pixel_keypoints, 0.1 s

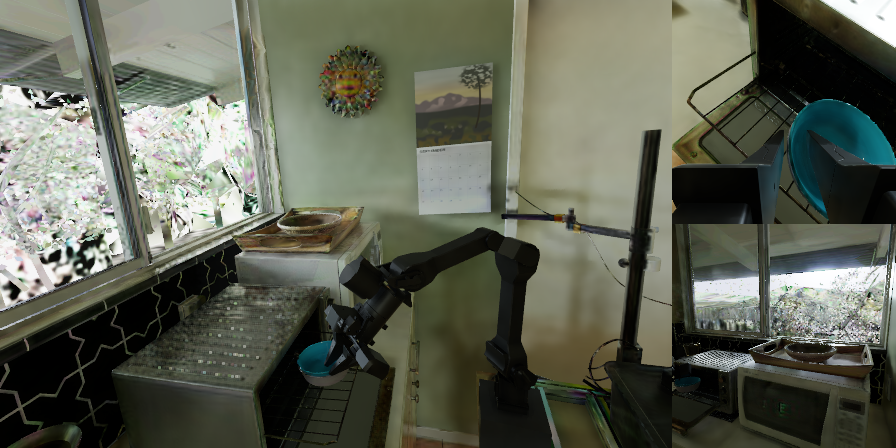R -8 286 653, -63 78 1, -41 -34 85, 20. Camera 624, -7 -97 -22

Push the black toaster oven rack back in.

R535633498501710501494693494
